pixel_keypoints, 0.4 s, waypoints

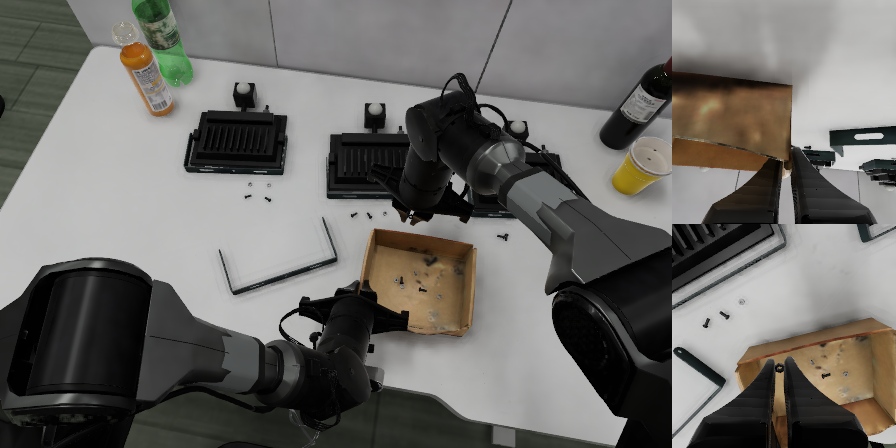R 111 -15 686, -1 41 91, 89 43 -18, 6. L 36 98 685, 18 -32 93, -98 -12 15, 6. Camera 705, 0 -45 -89

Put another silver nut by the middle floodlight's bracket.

R575416644559471620570479621 L511665500516597499531601501
